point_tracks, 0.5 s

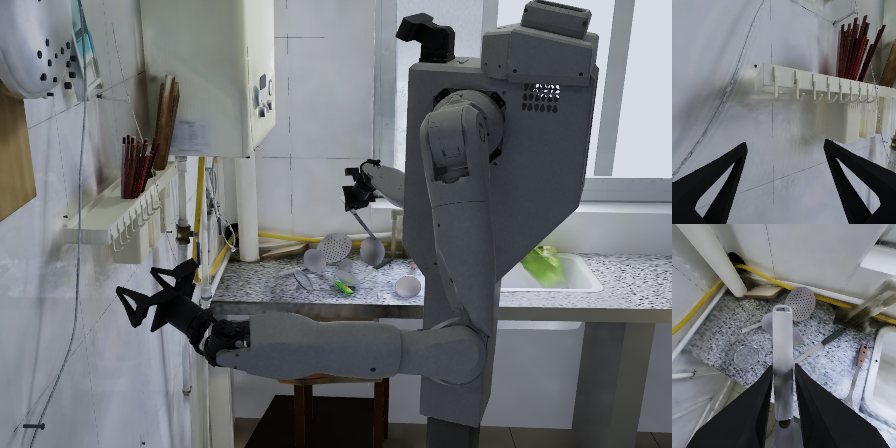R 49 -55 2441, -31 51 81, 92 -6 39, 26. L -371 110 1357, -82 -50 28, 47 -30 83, 89. Camera 1078, 0 -94 -34
0: (362.4, 188.6, 2.344)
1: (344.3, 208.2, 2.432)
2: (356.6, 207.6, 2.450)
10: (187.2, 316.8, 1.323)
11: (158.7, 272.0, 1.402)
12: (118.0, 293.5, 1.312)

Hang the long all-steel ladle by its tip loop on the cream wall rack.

0: (345.0, 183.6, 2.239)
1: (323.3, 204.1, 2.316)
2: (327.7, 202.7, 2.330)
10: (187.2, 316.8, 1.323)
11: (158.6, 272.0, 1.402)
12: (118.0, 293.4, 1.312)
